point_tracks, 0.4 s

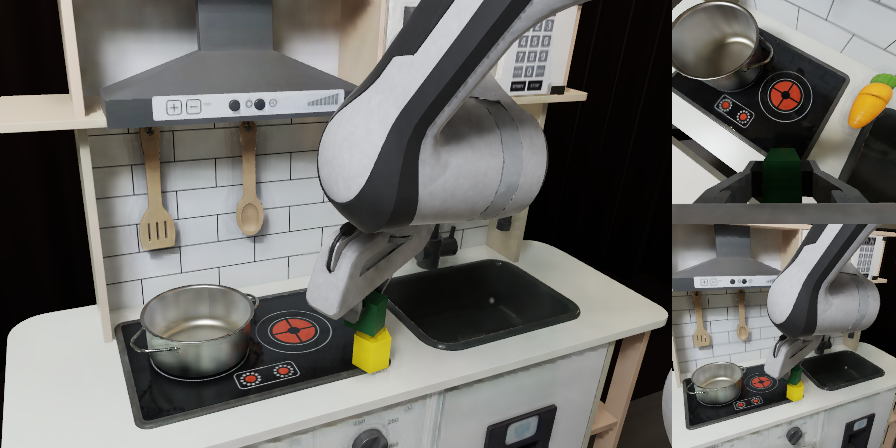R 29 83 639, -20 86 47, 53 -31 79, 25. Camera 399, 5 -92 -39
0: (390.9, 203.9, 0.582)
1: (352.3, 311.1, 0.621)
2: (373.4, 293.6, 0.657)

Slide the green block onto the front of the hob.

0: (339.4, 218.8, 0.582)
1: (307.6, 323.7, 0.623)
2: (326.4, 309.7, 0.651)
